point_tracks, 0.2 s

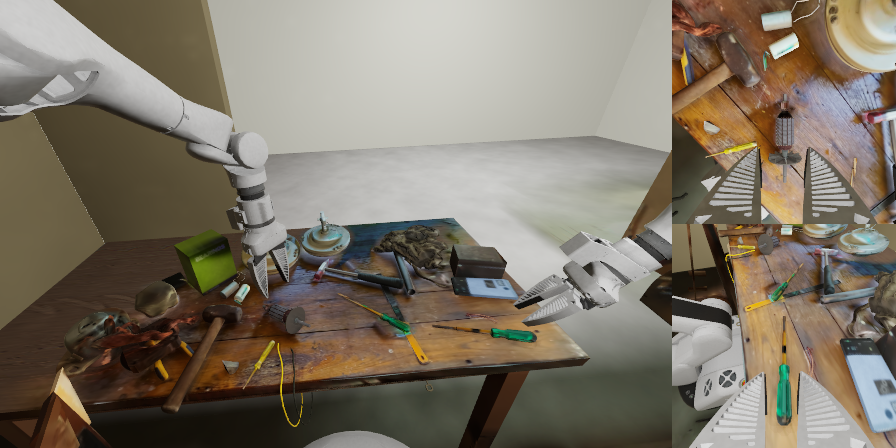R 438 203 626, -57 65 50, 20 -49 85, 41. L -155 152 685, 10 89 44, 58 -41 70, 59. Base. Camera 595, -4 -87 -49
0: (579.2, 284.3, 0.565)
1: (531.4, 322.7, 0.600)
2: (520.9, 302.5, 0.652)
10: (264.3, 243.2, 0.632)
11: (286.0, 275.5, 0.713)
12: (262.6, 293.4, 0.657)
base: (0.000, 0.000, 0.000)

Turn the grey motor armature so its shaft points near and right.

0: (578.9, 284.3, 0.566)
1: (531.4, 322.9, 0.600)
2: (520.7, 302.1, 0.653)
10: (264.4, 242.3, 0.632)
11: (286.2, 274.6, 0.713)
12: (262.6, 292.6, 0.657)
